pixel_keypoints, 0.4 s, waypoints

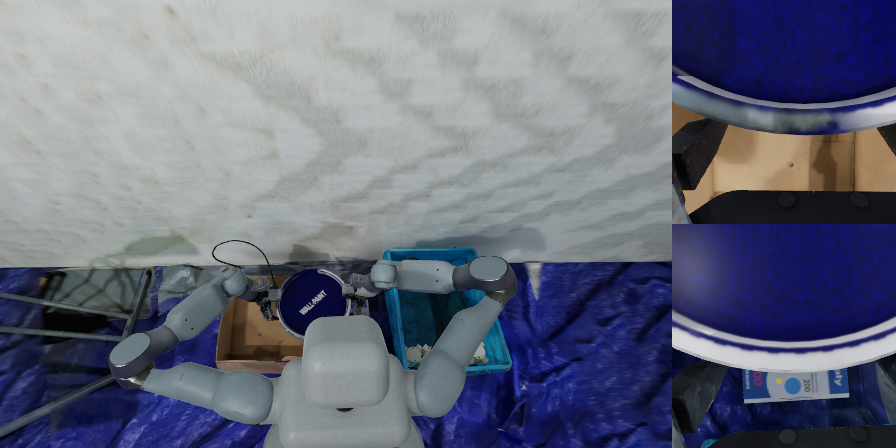R 48 329 1362, -40 53 75, -3 -82 57, 101. L -229 340 1353, 41 49 77, 7 82 -56, 101. Camera 1650, -1 -56 -83

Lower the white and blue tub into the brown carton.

R506604494493642493492600493 L413611497432647496434604496
